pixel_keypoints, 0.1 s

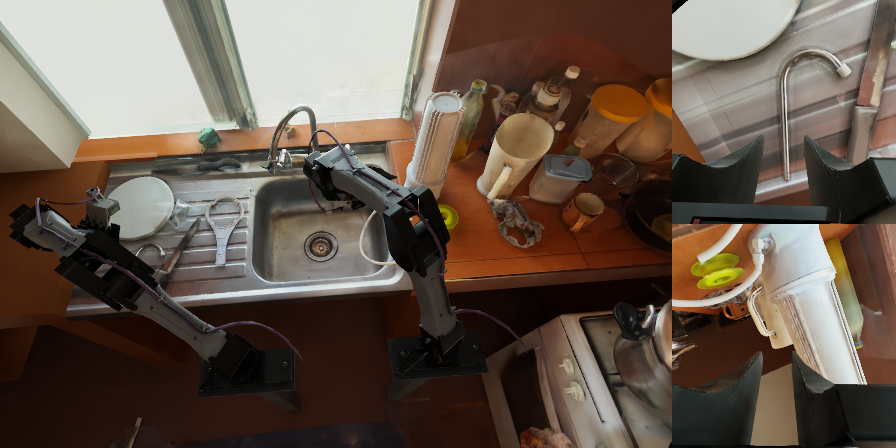R 144 -101 913, 69 -5 72, -24 -96 16, 28. L -596 80 956, 16 7 98, 96 22 -17, 40. Camera 1085, -2 -52 -86

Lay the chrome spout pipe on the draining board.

done
